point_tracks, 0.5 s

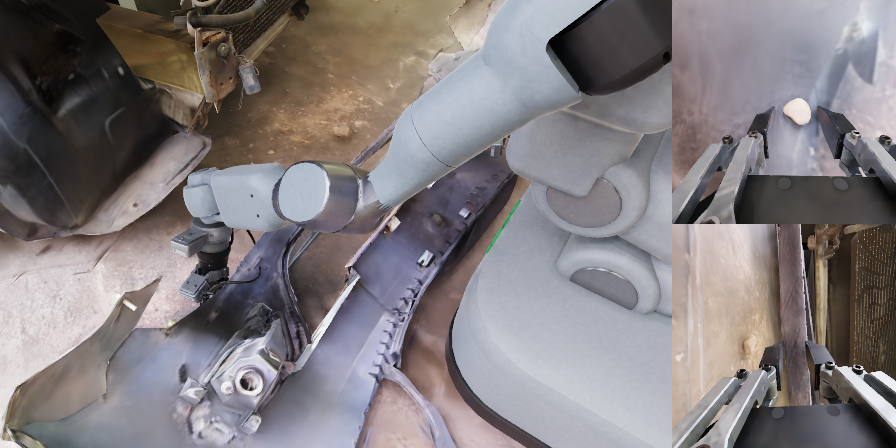R 183 -262 1274, -96 -13 23, -8 -70 -71, 23. L -253 210 1049, -7 90 44, -89 -25 38, 43. Camera 954, 0 -64 -76
0: (455.0, 126.0, 1.246)
1: (407.2, 129.2, 1.290)
2: (407.5, 115.1, 1.259)
10: (214.2, 275.1, 0.997)
11: (204.7, 318.5, 1.061)
12: (228.5, 328.3, 1.037)

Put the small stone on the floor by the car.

0: (455.9, 126.5, 1.247)
1: (408.3, 126.4, 1.284)
2: (408.4, 119.8, 1.270)
10: (214.0, 274.7, 0.996)
11: (212.6, 321.5, 1.053)
12: (220.1, 324.6, 1.045)
